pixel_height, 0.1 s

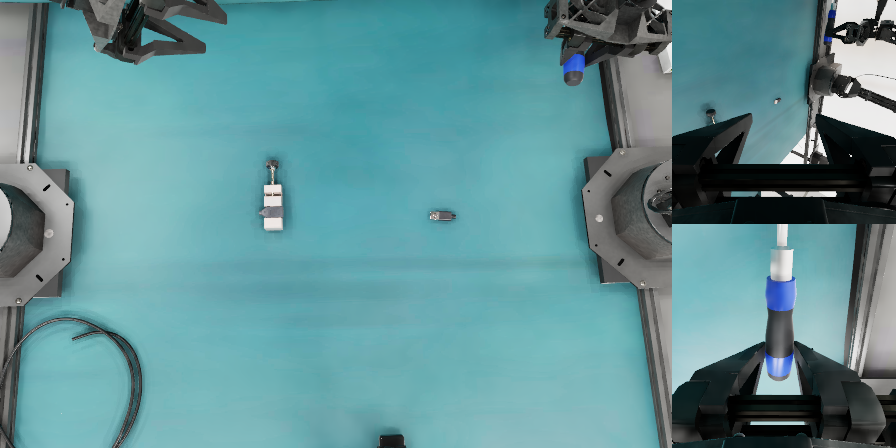R 334 691 377, -11 99 -2, 99 11 -9, 25. L -148 552 335, 83 55 3, 55 -83 2, 63. Camera 784, 0 98 20, 100 0 0

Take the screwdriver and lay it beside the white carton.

R586067057496502488475 L202029231500500500501
